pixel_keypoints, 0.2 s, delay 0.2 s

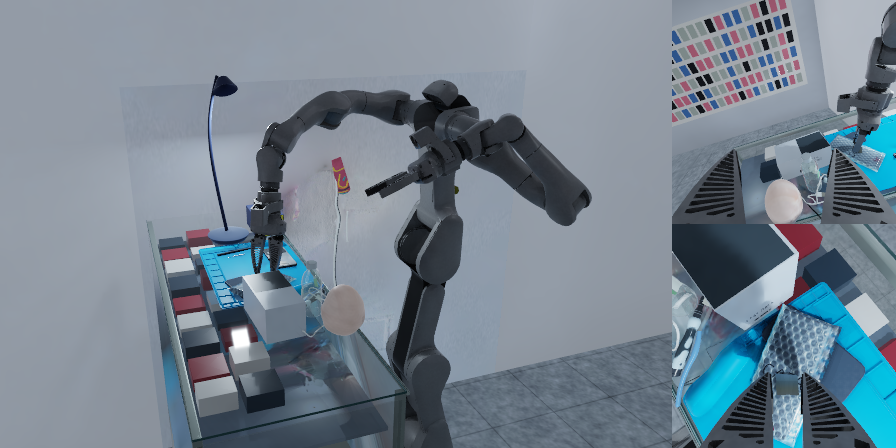R -208 142 1783, -6 99 13, -97 -9 23, 39. L 103 -80 1549, -88 46 -16, -22 -8 97, 119. Camera 793, 0 -94 -34

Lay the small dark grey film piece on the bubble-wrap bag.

R432510501440571501419568502
